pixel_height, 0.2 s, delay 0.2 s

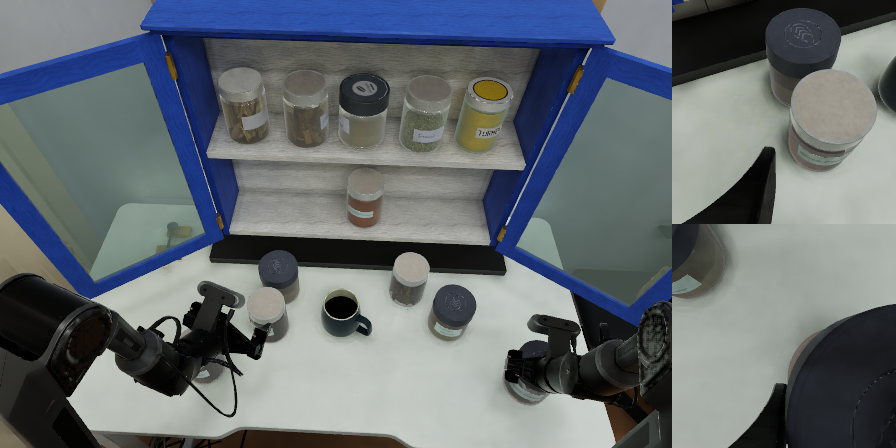R 374 832 309, 10 92 37, 97 0 -25, 86. L -172 783 391, 31 65 70, 91 0 -41, 99. Camera 965, 0 79 62, 100 0 0

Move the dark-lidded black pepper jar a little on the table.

R540369152501499500490 L242319182500500500501
